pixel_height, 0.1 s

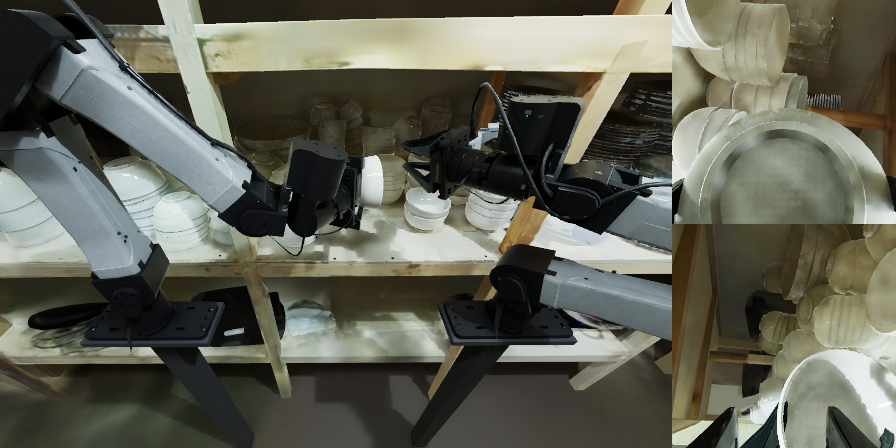R 135 183 443, -66 12 74, 23 97 4, 39. L 46 246 448, 49 18 85, 0 -98 21, 87. Camera 427, 0 61 79, 100 -1 0

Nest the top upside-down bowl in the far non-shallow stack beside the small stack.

R399156237499501499501 L359184181500500500473
